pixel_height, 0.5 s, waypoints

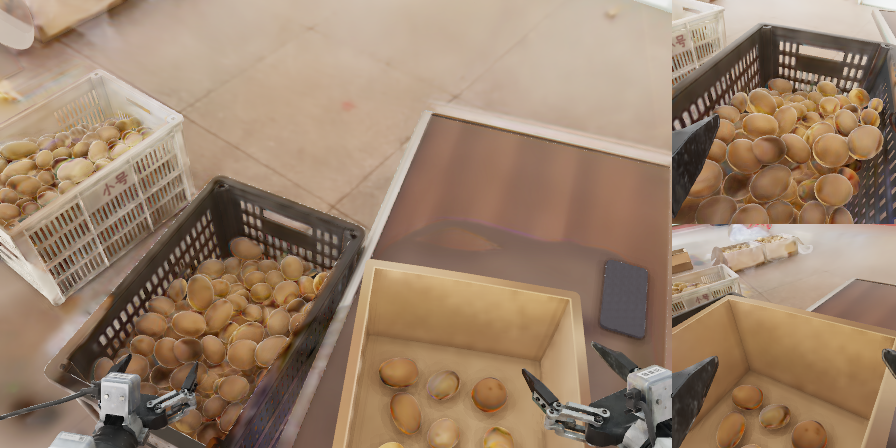R 265 661 374, -39 27 88, 92 8 39, 101. L -251 811 455, 16 28 95, 99 -7 -15, 101. Camera 926, 0 75 66, 100 0 0

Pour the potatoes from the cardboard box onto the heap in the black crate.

R532319256488465520500 L188346154490531486500
